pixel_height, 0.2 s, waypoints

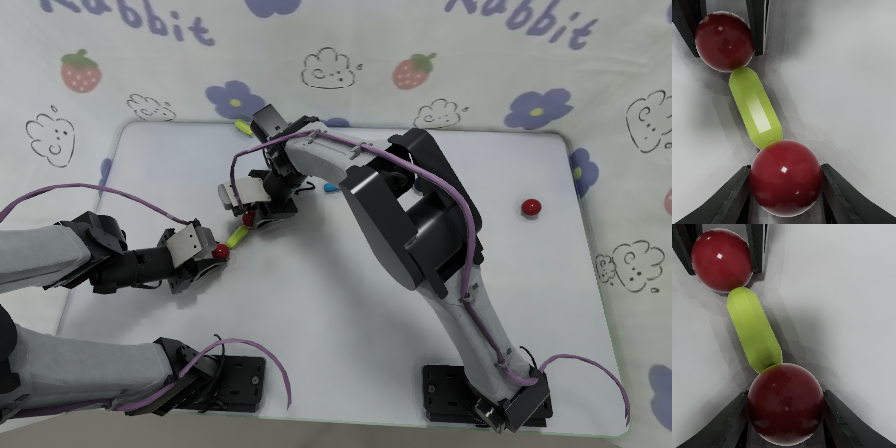R -180 588 222, -62 71 -33, -46 1 89, 34. L -247 585 145, 63 71 33, 47 0 -88, 34. Camera 606, -2 94 33, 100 2 0

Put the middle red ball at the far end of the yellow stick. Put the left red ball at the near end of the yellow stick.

R255217018500500500539 L216254020500500500539
